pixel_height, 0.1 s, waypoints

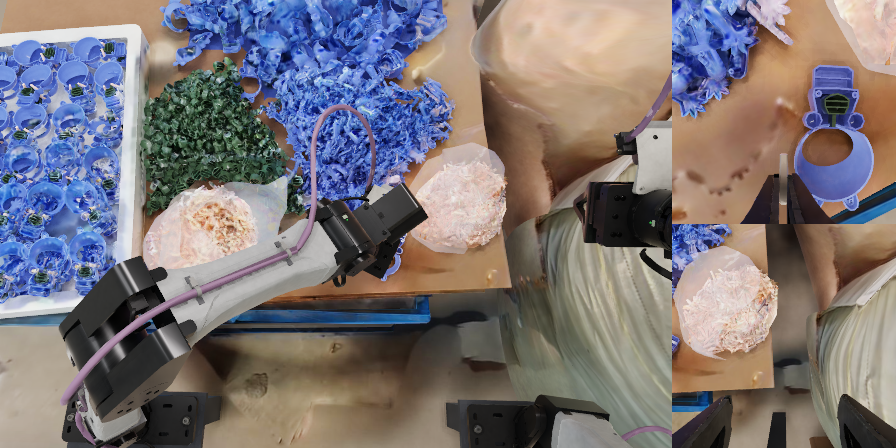R 328 530 199, 0 88 47, 100 0 0, 55. L 49 738 210, 16 95 28, 89 -2 -46, 4. Camera 807, 0 95 31, 100 0 0

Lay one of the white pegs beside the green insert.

R606205277501500500500 L385245063497500504497
